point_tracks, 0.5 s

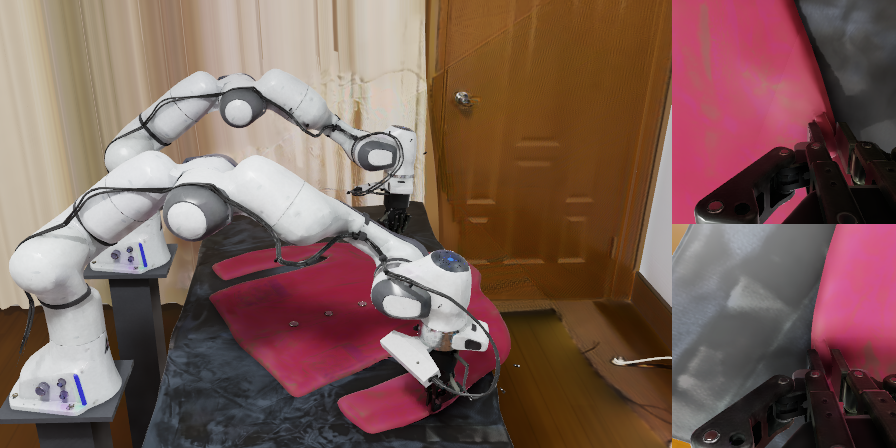R 197 361 1454, -1 87 49, -55 -42 72, 12. L 166 58 2123, -7 96 27, 68 -15 72, 16. Camera 952, 0 -91 -41
0: (438.6, 356.4, 1.395)
1: (438.8, 407.4, 1.443)
2: (428.7, 398.1, 1.466)
10: (396.1, 204.3, 2.090)
11: (396.0, 242.7, 2.135)
12: (388.4, 244.8, 2.110)

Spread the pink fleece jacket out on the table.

0: (387.5, 360.0, 1.394)
1: (383.0, 407.9, 1.450)
2: (378.4, 401.1, 1.465)
10: (394.4, 206.2, 2.090)
11: (391.7, 245.0, 2.130)
12: (387.5, 246.0, 2.115)
